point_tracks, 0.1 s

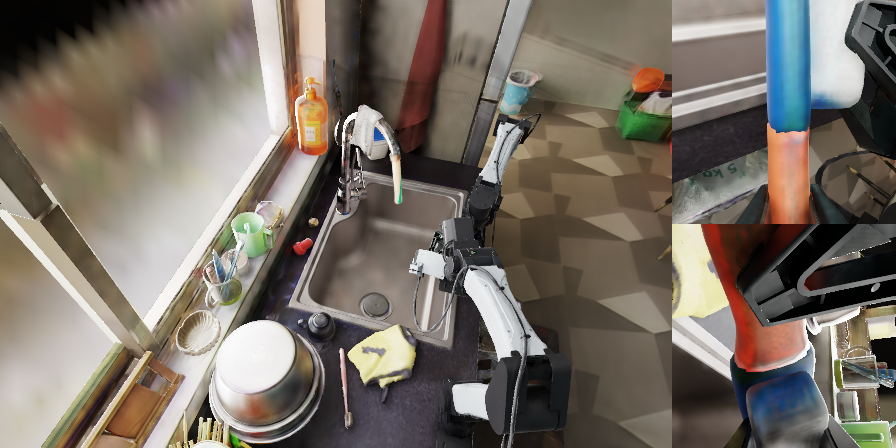R 249 94 1024, -73 65 -23, -34 -63 -69, 28. L 289 124 975, 20 20 96, 25 -96 15, 17. Camera 982, 0 -68 -74
0: (463.0, 230.1, 1.051)
1: (434.2, 265.7, 1.040)
2: (430.9, 255.1, 1.007)
10: (459.0, 270.1, 0.860)
11: (455.6, 267.3, 0.978)
12: (452.5, 281.9, 0.972)

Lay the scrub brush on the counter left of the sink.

0: (463.5, 229.1, 1.046)
1: (435.5, 267.4, 1.041)
2: (430.7, 250.5, 0.991)
10: (458.9, 269.6, 0.859)
11: (454.4, 269.5, 0.976)
12: (452.8, 277.5, 0.974)
